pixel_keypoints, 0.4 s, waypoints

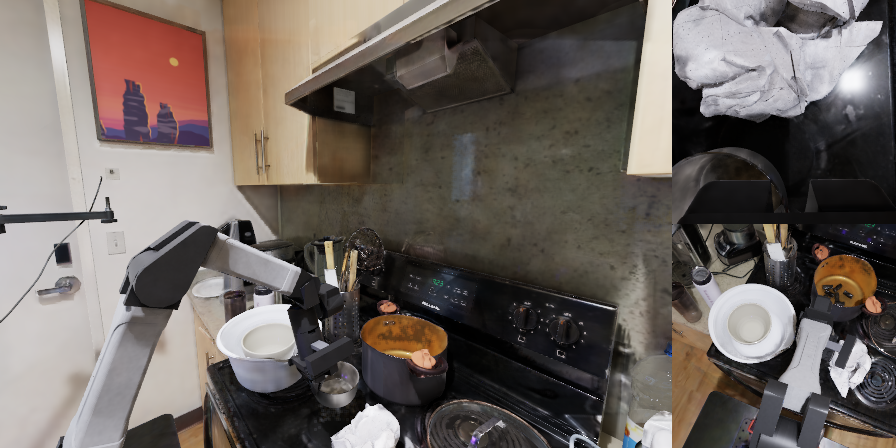R -47 366 601, 26 96 -3, -82 21 -53, 2. Camera 530, -1 -99 -14

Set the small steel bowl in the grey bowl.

R475613471494688479490694479
